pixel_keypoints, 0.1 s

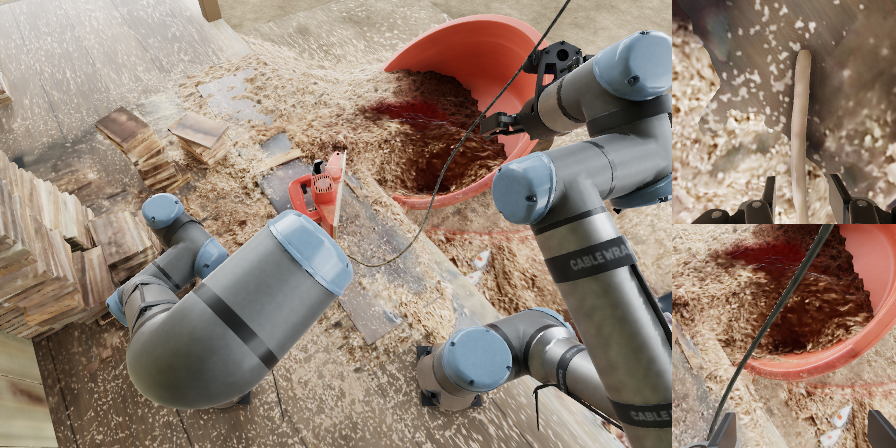R 339 -174 711, -1 1 100, 100 2 1, 88. L -377 132 985, -10 52 85, -99 -12 -4, 40. Camera 926, 1 -52 -85

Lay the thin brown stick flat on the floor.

L353547517355574515374578515
